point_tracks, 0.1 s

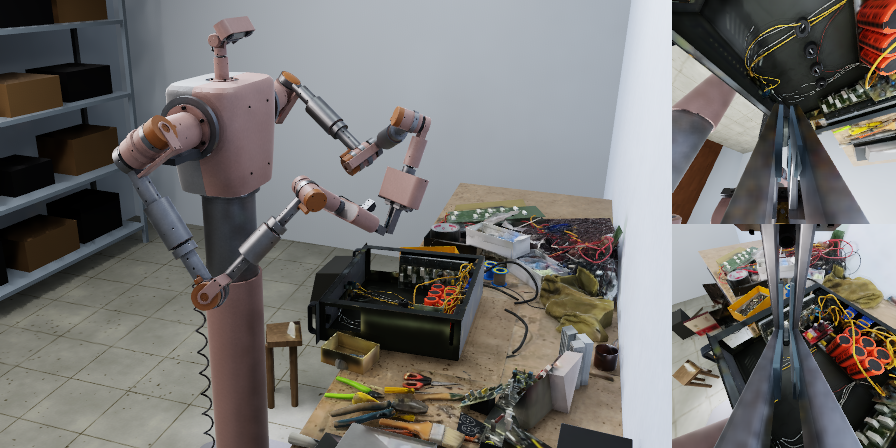R 119 16 1828, 69 37 62, 55 28 -78, 5. L 144 12 1845, -31 94 12, 55 29 -78, 5. Camera 879, 0 -94 -34
0: (349.9, 212.8, 1.754)
1: (377.5, 228.5, 1.838)
2: (383.1, 231.1, 1.819)
10: (403.5, 186.4, 1.830)
11: (391.9, 229.8, 1.835)
12: (386.2, 227.1, 1.854)

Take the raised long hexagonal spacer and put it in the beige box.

0: (349.9, 212.8, 1.754)
1: (377.5, 228.5, 1.838)
2: (382.9, 231.0, 1.819)
10: (403.5, 186.4, 1.830)
11: (391.5, 229.6, 1.836)
12: (386.6, 227.2, 1.853)
